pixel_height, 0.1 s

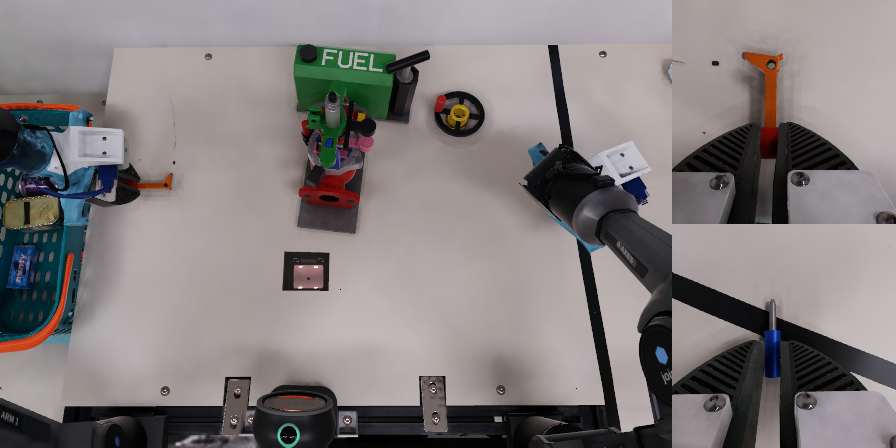R 355 691 235, 47 86 20, 40 -1 -92, 10. L -326 679 264, 36 93 6, 8 4 -100, 11. Camera 709, -1 96 28, 100 1 0

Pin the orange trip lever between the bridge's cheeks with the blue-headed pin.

R568204019500500500490 L123176069510501508489
